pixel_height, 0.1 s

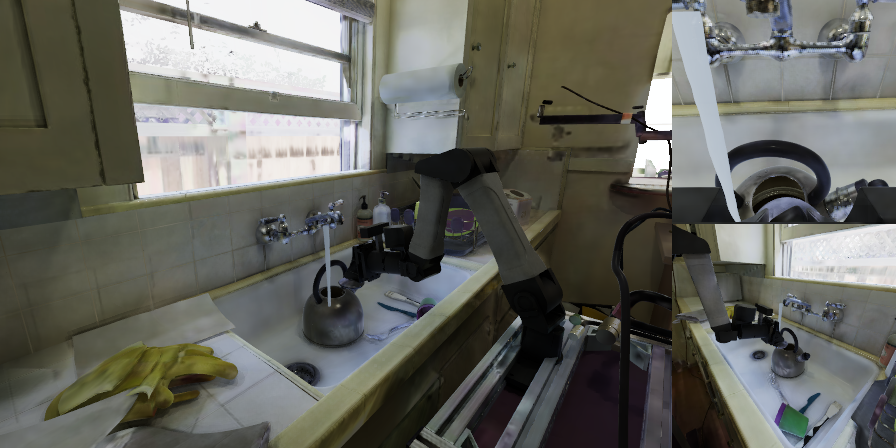R 43 379 878, -70 21 69, 70 0 71, 29. Camera 408, 0 25 97, 100 0 0

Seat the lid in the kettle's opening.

R352281013497498498471
